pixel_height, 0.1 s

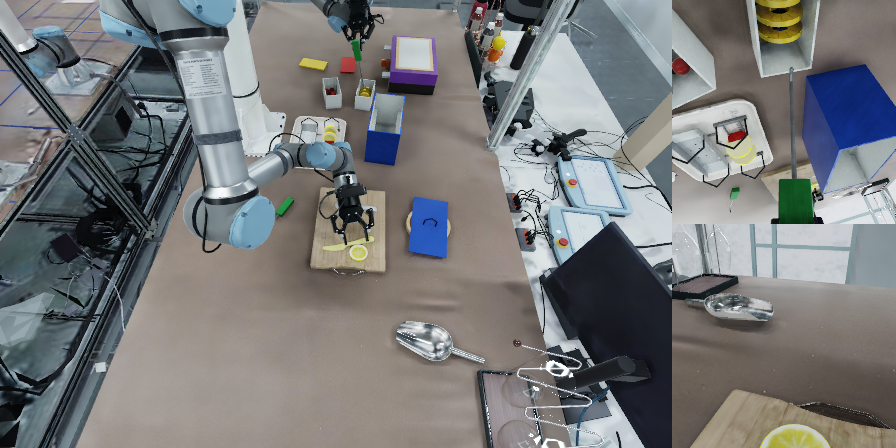R 72 948 582, 19 50 -85, -98 0 -22, 68. L 90 731 1354, -2 59 -81, 95 -24 -21, 26. Camera 994, 1 82 57, 100 -1 0

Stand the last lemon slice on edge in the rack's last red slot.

R358245042500500500499 L357047263500500500474
